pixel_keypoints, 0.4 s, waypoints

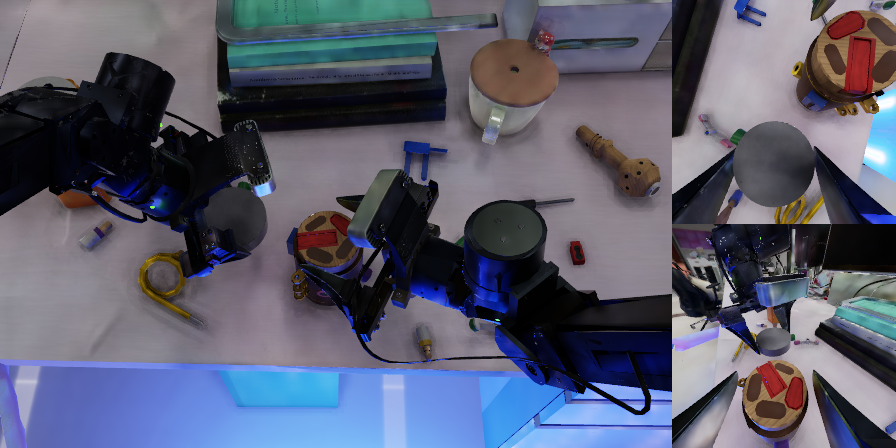R -5 13 654, -87 -28 41, 45 -80 41, 80. L -112 -4 704, 48 28 83, 30 84 -45, 74. Camera 682, -1 -48 -88

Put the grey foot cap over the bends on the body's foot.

R653606475514608483556492483 L301376361404509379384396383
